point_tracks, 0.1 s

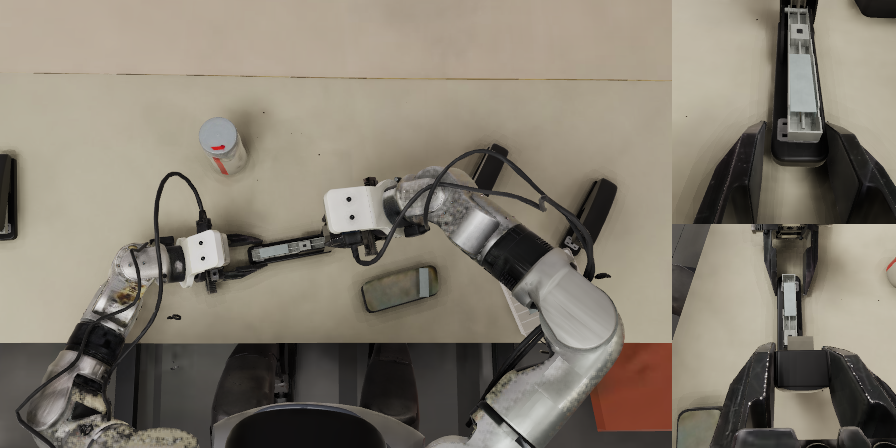R -4 8 752, -71 24 66, -18 -97 16, 26. L -112 45 847, 87 -8 49, 19 97 -16, 29. Camera 855, 3 -16 -99
0: (407.1, 206.0, 0.673)
1: (335.7, 248.4, 0.748)
2: (329.3, 213.1, 0.756)
10: (173.3, 265.2, 0.789)
11: (260.4, 272.1, 0.843)
12: (254.7, 238.6, 0.851)

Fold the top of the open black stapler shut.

0: (374.9, 211.6, 0.675)
1: (306.3, 252.4, 0.750)
2: (300.4, 221.2, 0.756)
10: (174.4, 265.9, 0.788)
11: (259.9, 262.8, 0.845)
12: (257.6, 249.1, 0.848)
